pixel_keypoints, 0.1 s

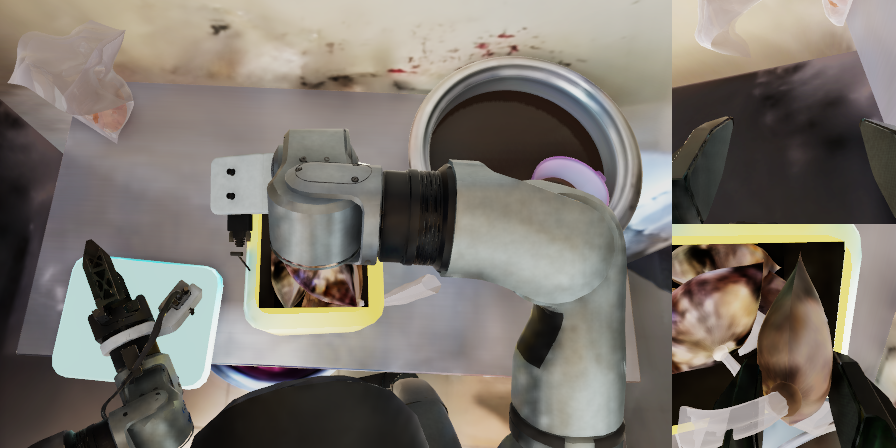R -22 -27 518, -7 6 100, 3 -100 6, 29. L -276 42 587, -45 -86 24, -23 37 90, 74. Camera 662, 0 -30 -95

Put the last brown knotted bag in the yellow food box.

R483430498481477501481427497 L293784470267637467240625444
